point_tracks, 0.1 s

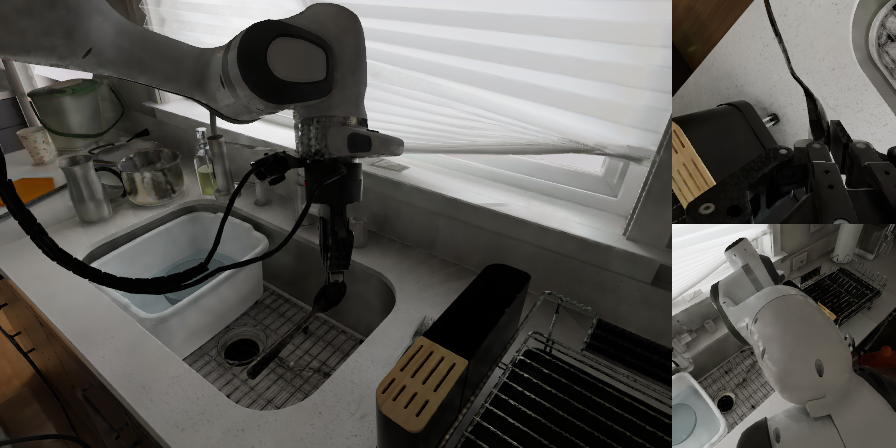R -2 85 553, 1 99 11, -17 -11 98, 7. Camera 563, -2 -85 -52
0: (333.8, 197.6, 0.540)
1: (336.1, 291.2, 0.540)
2: (332.8, 285.9, 0.567)

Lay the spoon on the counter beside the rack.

0: (354.1, 245.4, 0.576)
1: (346.2, 331.7, 0.580)
2: (340.1, 326.4, 0.598)
